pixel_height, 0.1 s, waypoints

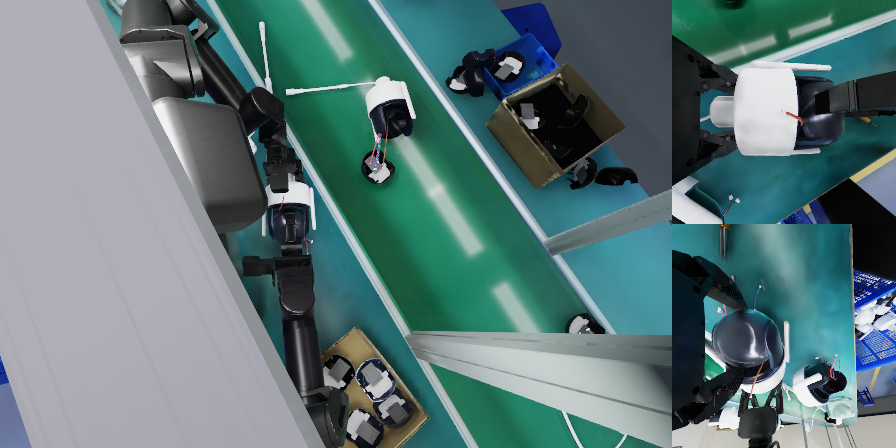R -134 1131 271, -12 72 69, 2 -69 72, 102. L -151 1159 409, 2 98 -21, -100 0 -8, 61. Camera 1206, 0 97 24, 100 0 0

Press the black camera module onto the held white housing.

R291229075498500499501 L288187047500501500459
